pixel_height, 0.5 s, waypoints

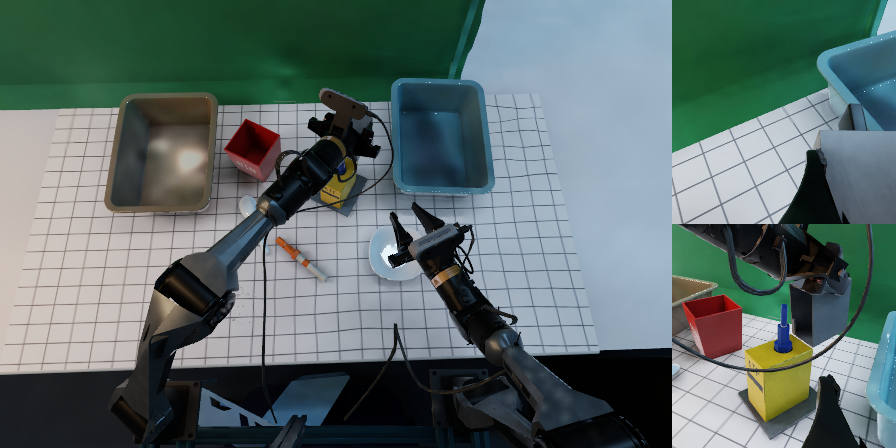R 138 691 259, -44 14 89, 89 0 45, 39. L 49 689 455, 39 51 76, 89 0 -46, 48. Camera 878, 1 94 33, 100 -1 0

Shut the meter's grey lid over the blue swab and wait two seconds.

R406214187500500500501 L340157170492501504499
